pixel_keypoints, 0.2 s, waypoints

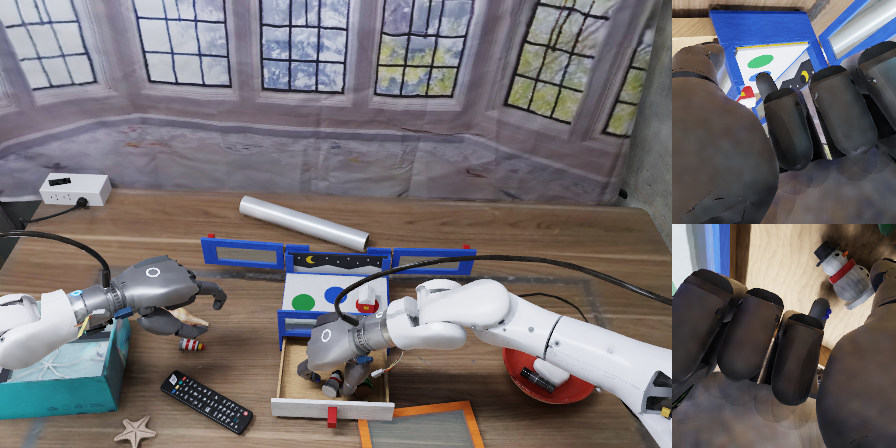R -8 272 980, 6 60 80, 89 33 -31, 37, tips -51 -137 237, -47 -186 237, -17 -140 136, 2 -141 135, 18 -144 125. L -212 154 943, 32 51 80, 45 -82 34, 31, tips -61 144 228, -59 184 227, -28 144 137, -6 148 132, 11 151 128. Camera 918, 3 -72 -69

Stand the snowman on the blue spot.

R491694506483728505509746507t500500500i500501500 L334593500383616501364661499t500500500m500500500l500500500
